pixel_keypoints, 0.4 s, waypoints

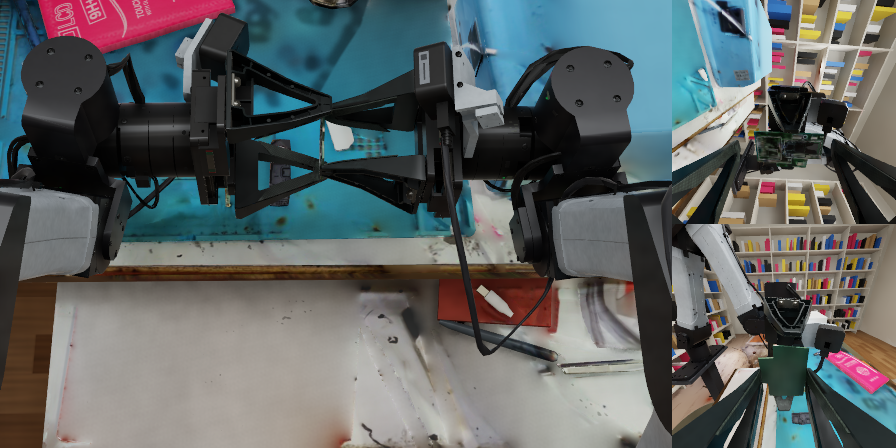R 2 -63 758, -100 -1 -3, -1 -93 36, 45. L -19 -65 764, 100 -1 5, 4 -42 -90, 97. Camera 858, 3 -35 -94

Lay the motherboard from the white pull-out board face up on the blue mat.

R658380500503430502503327498 L320375499476333524474408477
